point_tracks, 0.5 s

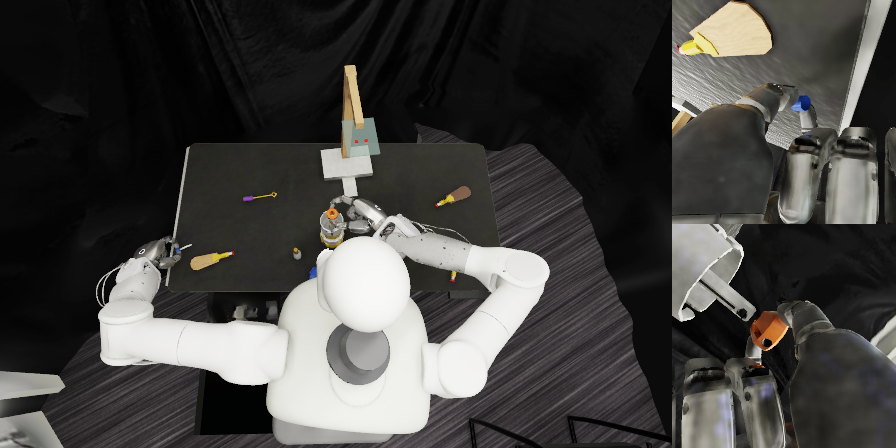R -11 -27 1104, -92 16 36, 1 92 -38, 31, tips -42 -81 200, -39 -121 200, -17 -80 100, 3 -81 93, 21 -87 83. L -553 91 1279, 35 9 93, -56 -78 29, 10, tips -30 94 193, -31 112 195, -13 80 100, 8 81 93, 26 87 83. Camera 1275, 1 -35 -94
0: (369.9, 208.0, 1.061)
1: (332.2, 207.5, 1.114)
2: (332.4, 223.0, 1.094)
3: (-0.042, -0.081, 0.200)
4: (-0.039, -0.121, 0.200)
5: (-0.017, -0.080, 0.100)
6: (0.003, -0.081, 0.093)
7: (0.021, -0.087, 0.083)
10: (150.9, 248.9, 1.167)
11: (177.1, 246.6, 1.283)
12: (180.7, 253.3, 1.275)
13: (-0.030, 0.094, 0.193)
14: (-0.031, 0.112, 0.195)
15: (-0.013, 0.080, 0.100)
16: (0.008, 0.081, 0.093)
17: (0.026, 0.087, 0.083)

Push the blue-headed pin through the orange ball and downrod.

0: (369.9, 208.0, 1.061)
1: (332.3, 212.1, 1.108)
2: (332.3, 218.1, 1.101)
10: (159.0, 242.2, 1.169)
11: (186.6, 240.6, 1.282)
12: (189.0, 245.1, 1.276)
